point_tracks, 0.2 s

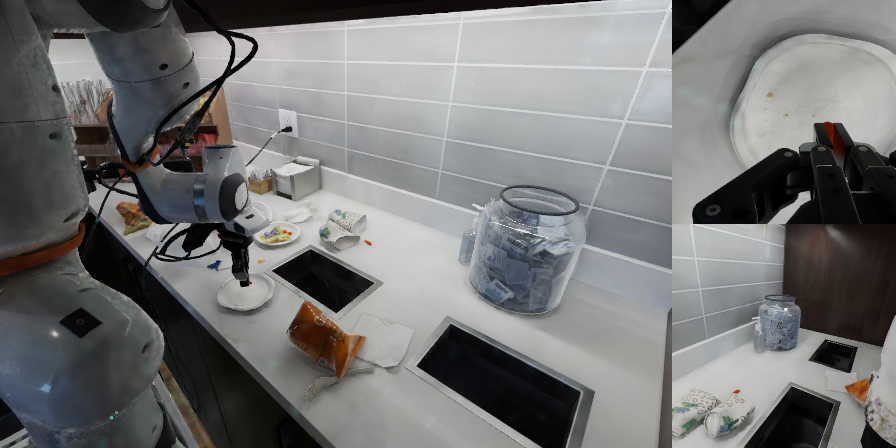R -231 144 836, 1 88 48, -15 -47 87, 10. Camera 569, -2 -88 -48
0: (237.4, 240.3, 0.778)
1: (244.3, 284.5, 0.823)
2: (245.3, 277.2, 0.848)

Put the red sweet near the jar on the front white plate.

0: (238.0, 242.9, 0.782)
1: (245.0, 285.5, 0.831)
2: (245.6, 280.5, 0.848)
